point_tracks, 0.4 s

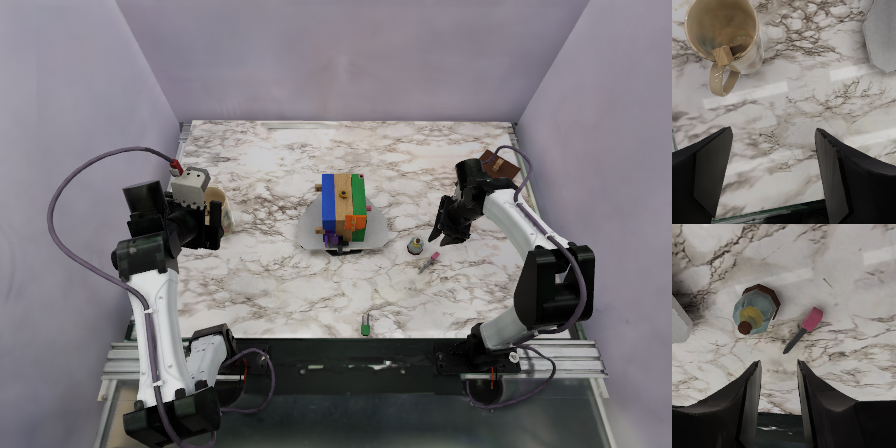R 267 37 972, -20 29 94, 93 37 8, 30. L -286 8 812, 13 -31 94, 98 17 -8, 67. Camera 951, 1 -50 -87
0: (461.6, 224.9, 0.859)
1: (429.5, 234.6, 0.970)
2: (446.6, 241.5, 0.974)
10: (175.9, 247.8, 0.698)
11: (224.4, 230.9, 0.808)
12: (186.4, 224.1, 0.815)

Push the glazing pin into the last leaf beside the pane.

0: (461.6, 224.9, 0.864)
1: (437.3, 238.1, 0.979)
2: (453.3, 249.7, 0.967)
10: (175.8, 247.7, 0.698)
11: (224.5, 230.8, 0.808)
12: (186.1, 223.9, 0.815)
